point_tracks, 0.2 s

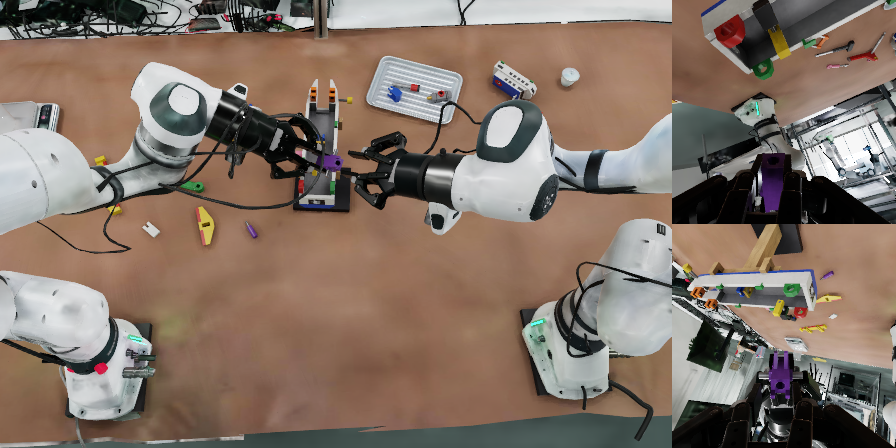R 29 -108 934, -76 -21 62, -34 93 -11, 35. L -25 -118 988, 86 36 36, 34 -93 10, 23. Camera 1221, 0 -43 -90
0: (407.7, 174.3, 0.860)
1: (356.9, 150.8, 0.937)
2: (346.8, 178.4, 0.931)
10: (266.1, 136.8, 0.945)
11: (326.9, 152.6, 0.990)
12: (319.2, 173.1, 0.985)

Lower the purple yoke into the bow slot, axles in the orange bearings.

0: (400.9, 173.9, 0.864)
1: (350.5, 150.5, 0.940)
2: (340.4, 178.5, 0.934)
10: (266.2, 136.6, 0.945)
11: (324.9, 157.9, 0.989)
12: (321.3, 167.5, 0.987)
